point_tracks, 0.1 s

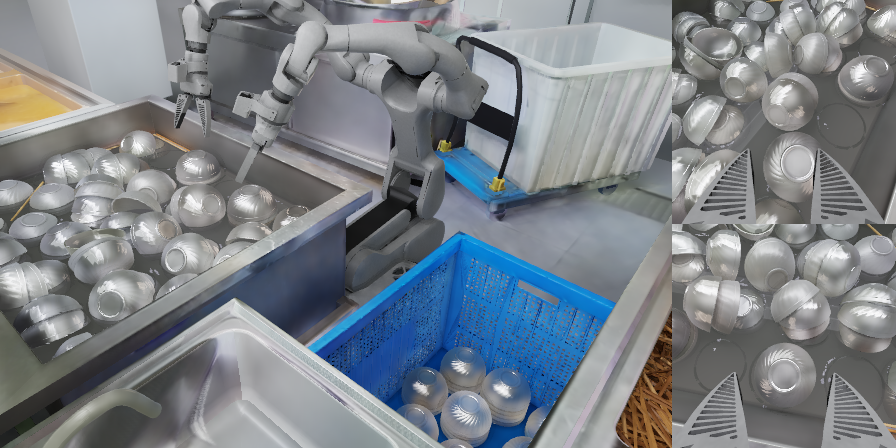R -461 -302 1596, -16 93 33, -85 -30 44, 119. L -251 -150 1369, -47 70 54, 11 -56 82, 83. Camera 1484, 0 -83 -56
0: (194.4, 91.6, 1.557)
1: (207.9, 134.5, 1.565)
2: (176.7, 125.2, 1.627)
10: (261.8, 134.9, 1.304)
11: (249.4, 160.9, 1.411)
12: (239.7, 178.7, 1.326)

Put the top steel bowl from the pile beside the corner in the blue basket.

0: (194.3, 91.6, 1.557)
1: (207.9, 134.5, 1.565)
2: (176.5, 125.1, 1.627)
10: (261.6, 137.5, 1.337)
11: (252.5, 163.1, 1.447)
12: (240.6, 180.3, 1.363)
